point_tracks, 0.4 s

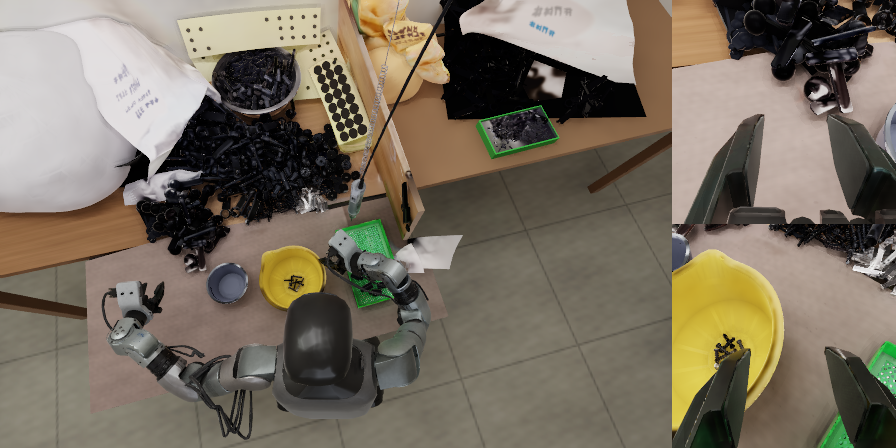R -23 81 1008, -71 -13 69, 58 -66 47, 45. L -475 161 961, -2 -57 82, 100 -5 -1, 39. Camera 1108, 1 -34 -94
0: (360.9, 262.5, 0.925)
1: (320.5, 262.3, 0.993)
2: (334.6, 245.5, 1.023)
10: (133.9, 321.8, 0.863)
11: (164.9, 285.1, 0.961)
12: (142.5, 286.3, 0.962)

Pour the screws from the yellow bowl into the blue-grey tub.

0: (347.4, 250.0, 0.938)
1: (308.5, 256.2, 1.002)
2: (320.7, 239.8, 1.037)
10: (125.2, 328.6, 0.857)
11: (155.2, 290.0, 0.955)
12: (131.7, 291.8, 0.953)
